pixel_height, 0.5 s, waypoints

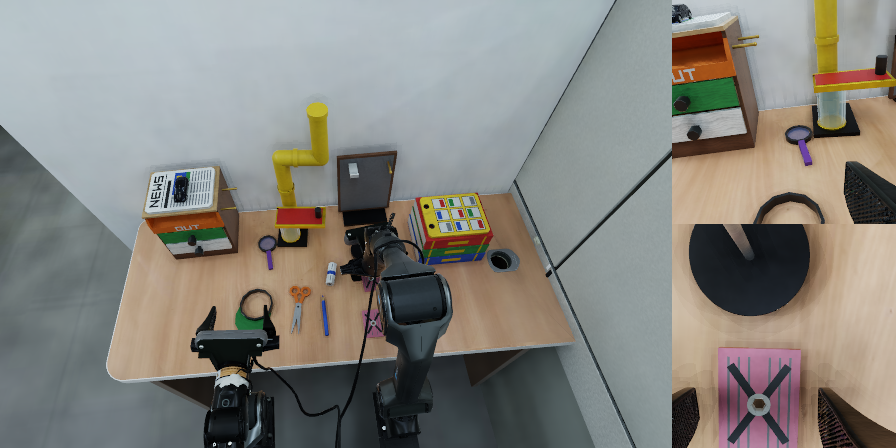R 72 892 440, -3 99 16, 98 0 20, 67. L -214 756 285, -9 24 97, 99 12 6, 99. Camera 916, -2 83 55, 100 2 0

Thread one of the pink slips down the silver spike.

R371275012501503501499
